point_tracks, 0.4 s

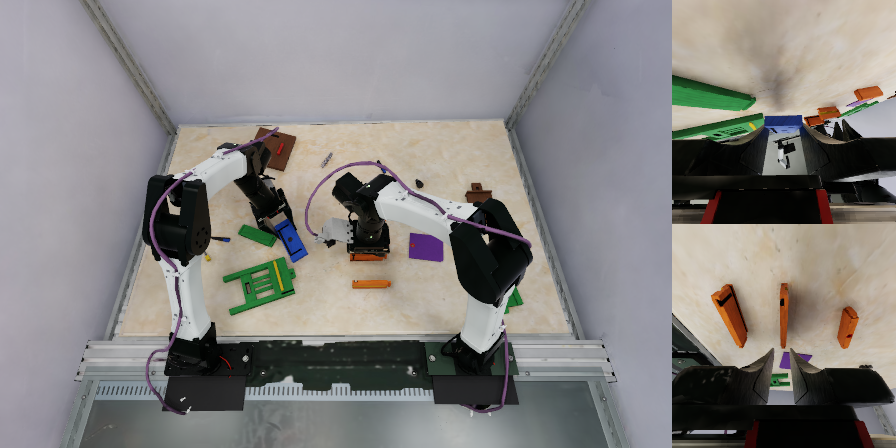R 109 67 871, -2 51 86, -1 -86 51, 24. L -137 15 923, 40 61 69, 85 -53 -3, 46. Camera 862, -3 -48 -88
0: (385.3, 226.6, 0.768)
1: (379.2, 257.9, 0.860)
2: (377.9, 242.6, 0.882)
10: (261.0, 200.7, 0.840)
11: (295.6, 223.2, 0.922)
12: (275.2, 236.0, 0.924)

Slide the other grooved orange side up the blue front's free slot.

0: (386.7, 223.7, 0.754)
1: (379.6, 254.4, 0.849)
2: (378.4, 238.7, 0.870)
10: (261.0, 200.8, 0.840)
11: (293.8, 224.3, 0.922)
12: (277.0, 234.8, 0.923)
